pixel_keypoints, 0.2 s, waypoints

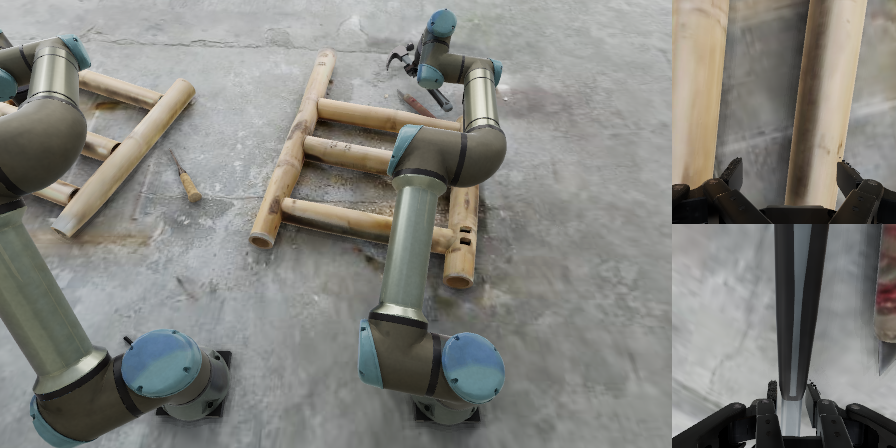R 285 -530 1384, -2 4 100, -88 47 -4, 29. L -773 -255 1113, -2 52 86, 25 -82 51, 87. Camera 952, 2 -52 -85

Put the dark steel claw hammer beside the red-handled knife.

R588255509582277508578280509 L199314500238343502213387498
